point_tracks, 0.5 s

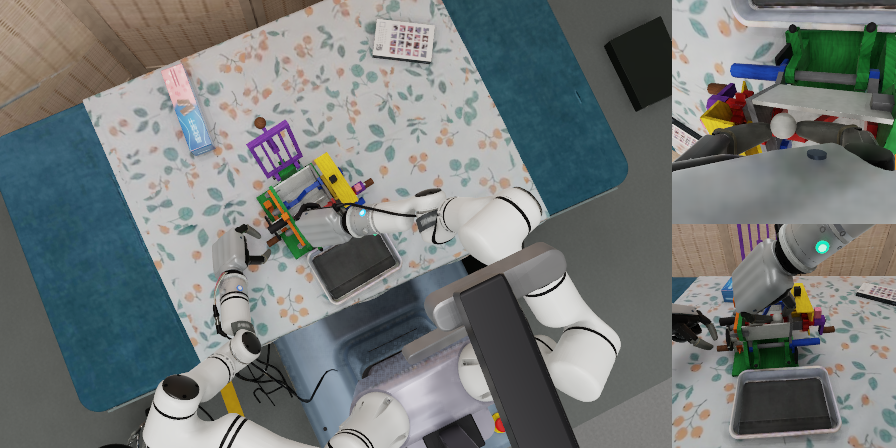R -15 -20 1256, 13 -35 93, -85 45 29, 17, tips -11 76 129, -9 118 135, -17 87 81, -34 86 77, -53 91 74. L -167 46 1333, 65 -11 76, -53 -78 34, 33, tips -5 67 135, -4 123 142, 7 85 85, 25 87 81, 44 93 78. Camera 1385, 0 -11 -99
0: (320.0, 235.1, 1.145)
1: (336.1, 210.7, 1.251)
2: (321.5, 218.6, 1.262)
3: (-0.011, 0.076, 0.129)
4: (-0.009, 0.118, 0.135)
5: (-0.017, 0.087, 0.081)
6: (-0.034, 0.086, 0.077)
7: (-0.053, 0.091, 0.074)
10: (221.1, 251.7, 1.242)
11: (257.2, 234.8, 1.342)
12: (268.6, 253.3, 1.324)
13: (-0.005, 0.067, 0.135)
14: (-0.004, 0.123, 0.142)
15: (0.007, 0.085, 0.085)
16: (0.025, 0.087, 0.081)
17: (0.044, 0.093, 0.078)

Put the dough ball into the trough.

0: (319.3, 235.0, 1.143)
1: (340.7, 207.5, 1.245)
2: (314.9, 221.4, 1.263)
5: (-0.017, 0.087, 0.082)
10: (221.1, 251.7, 1.242)
11: (257.4, 235.1, 1.342)
12: (268.5, 253.1, 1.324)
13: (-0.005, 0.067, 0.134)
